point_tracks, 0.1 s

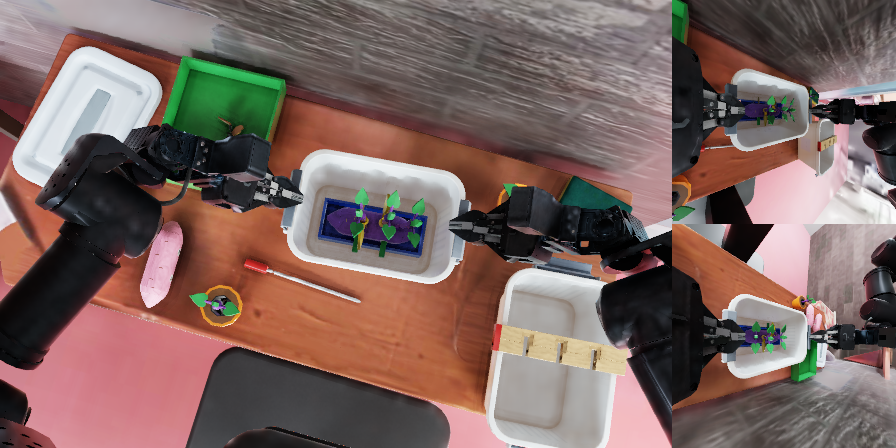R 176 5 916, -75 -3 66, 18 -97 16, 0. L -65 -37 921, 72 25 65, -18 97 -17, 0. Camera 1049, 0 -17 -99
0: (545.9, 231.2, 0.836)
1: (461.8, 235.0, 0.914)
2: (463.9, 220.9, 0.917)
10: (216.8, 171.1, 0.843)
11: (287.7, 204.0, 0.919)
12: (290.5, 190.2, 0.922)

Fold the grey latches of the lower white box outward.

0: (555.2, 234.7, 0.843)
1: (471.1, 238.3, 0.921)
2: (473.3, 224.3, 0.925)
10: (208.1, 170.6, 0.851)
11: (278.9, 203.4, 0.927)
12: (281.8, 189.3, 0.931)
